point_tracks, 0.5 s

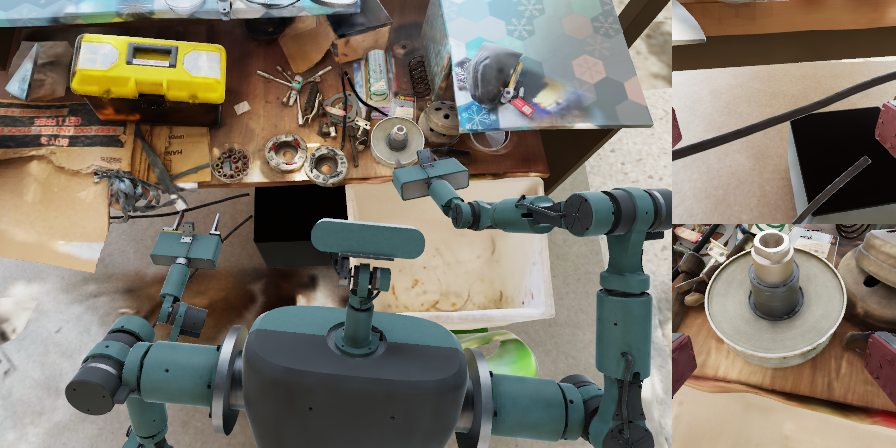R 191 -155 1124, -18 -50 85, 98 -20 9, 76. L -358 -16 1207, 8 -76 64, 100 8 -3, 86. Camera 1100, 1 -35 -94
0: (432.0, 181.1, 1.023)
1: (395.6, 164.0, 1.120)
2: (433.3, 156.5, 1.129)
10: (185.7, 254.7, 1.130)
11: (219.1, 219.5, 1.206)
12: (179.1, 216.1, 1.209)

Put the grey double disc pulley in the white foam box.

0: (424.2, 173.5, 1.029)
1: (389.0, 156.5, 1.126)
2: (426.2, 149.5, 1.134)
